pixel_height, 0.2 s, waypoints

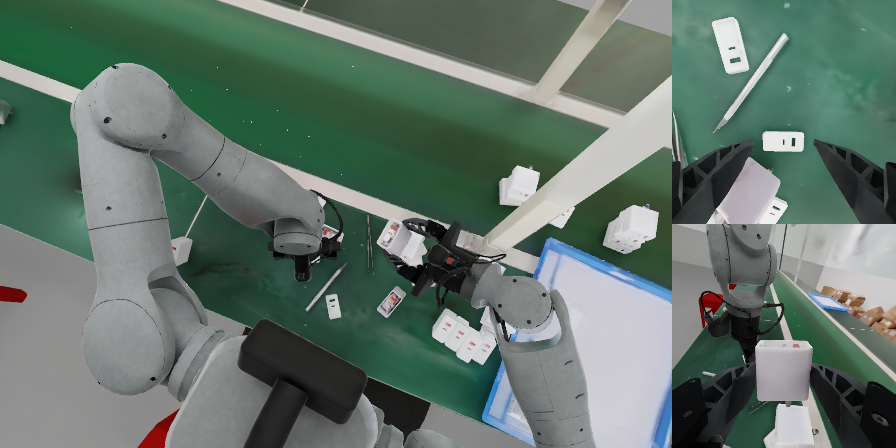R 116 813 223, -72 42 55, 53 -19 83, 56. L -64 988 233, 0 100 0, -100 0 0, 71. Camera 1014, 0 95 30, 100 0 0

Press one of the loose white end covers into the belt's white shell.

R398240200500500500460 L308256023500500500501
